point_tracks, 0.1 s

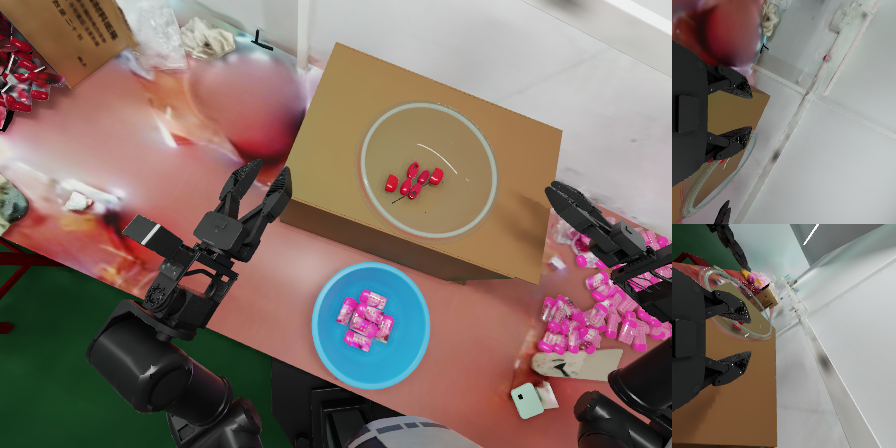R 413 -69 556, -59 -75 30, 69 -27 68, 56. L -108 -97 497, 44 -85 30, 86 29 -42, 55. Camera 910, 14 -20 -97
0: (607.4, 235.7, 0.520)
1: (548.9, 191.4, 0.530)
2: (556.3, 184.1, 0.581)
10: (234.3, 227.1, 0.461)
11: (289.9, 171.9, 0.481)
12: (256.1, 162.7, 0.513)

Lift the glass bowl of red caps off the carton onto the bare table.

0: (606.3, 231.4, 0.515)
1: (545.1, 187.6, 0.531)
2: (553.5, 181.6, 0.581)
10: (244.1, 223.1, 0.461)
11: (298.8, 168.5, 0.486)
12: (264.2, 160.4, 0.517)
